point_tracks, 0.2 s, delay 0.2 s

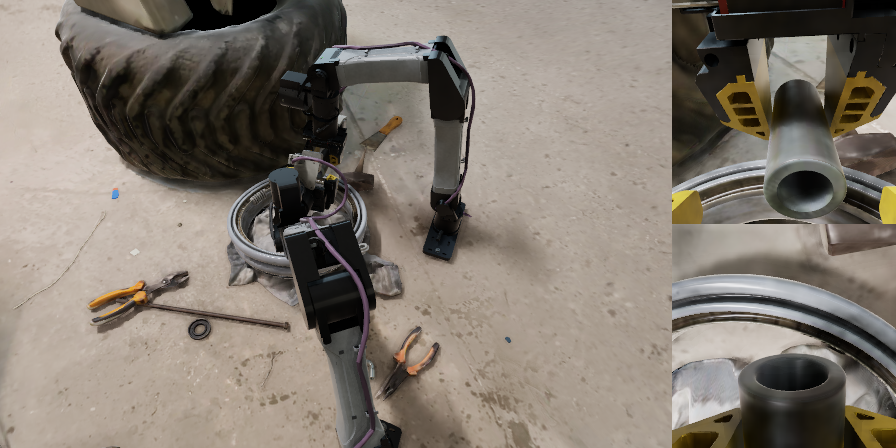R -28 -158 995, -3 65 76, 97 22 -14, 34. L -53 -113 940, 24 -60 76, 97 23 -13, 72. Camera 799, 0 -65 -76
0: (325.3, 119.4, 0.904)
1: (314.3, 158.1, 0.999)
2: (335.2, 162.4, 0.991)
10: (297.4, 204.7, 0.849)
11: (332.5, 180.0, 0.934)
12: (294.8, 171.7, 0.946)

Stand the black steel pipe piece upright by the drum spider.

0: (325.4, 119.3, 0.904)
1: (320.9, 159.4, 0.996)
2: (328.6, 161.0, 0.994)
10: (301.4, 199.6, 0.861)
11: (336.0, 176.3, 0.947)
12: (298.4, 168.5, 0.960)
